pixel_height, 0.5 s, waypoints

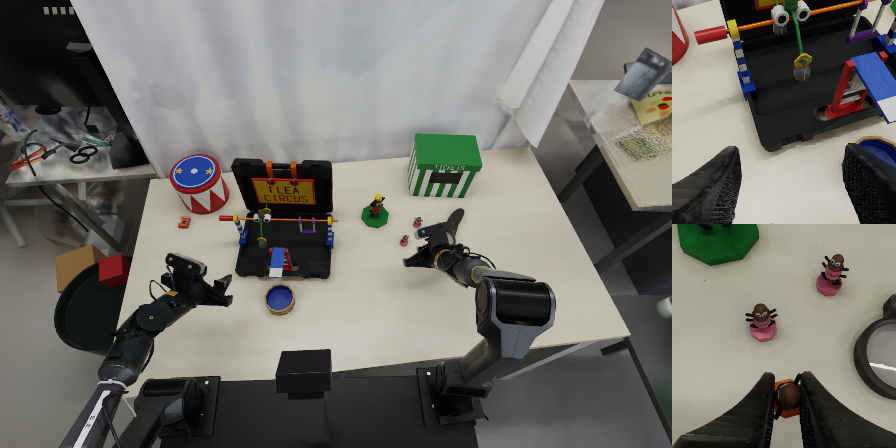R 248 878 480, -15 76 64, 96 -3 27, 14. L -282 756 344, 25 64 72, 95 0 -33, 60. Camera 950, 0 84 54, 100 0 0

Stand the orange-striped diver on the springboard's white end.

R401247119511474483486 L215276194500500500501
